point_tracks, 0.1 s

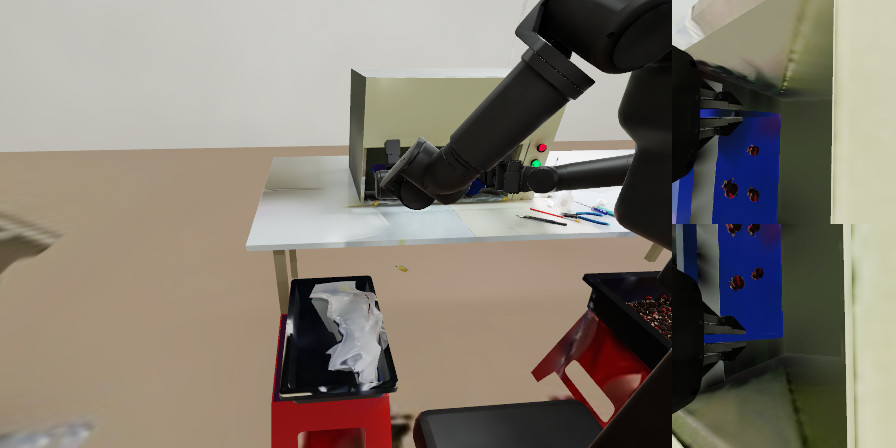R 545 -180 1162, -5 -16 99, 100 -2 4, 13. L 168 -165 1137, -10 -16 98, 99 -6 9, 13. Camera 495, 0 -86 -51
0: (498.5, 176.8, 1.044)
1: (476.2, 176.5, 1.161)
2: (484.8, 176.3, 1.163)
10: (390.3, 180.0, 1.019)
11: (385.9, 179.2, 1.139)
12: (377.0, 179.6, 1.136)

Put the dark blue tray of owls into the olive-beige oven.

0: (498.4, 176.8, 1.044)
1: (476.8, 176.5, 1.161)
2: (484.1, 176.4, 1.162)
10: (390.3, 180.0, 1.019)
11: (385.1, 179.3, 1.139)
12: (377.6, 179.6, 1.136)
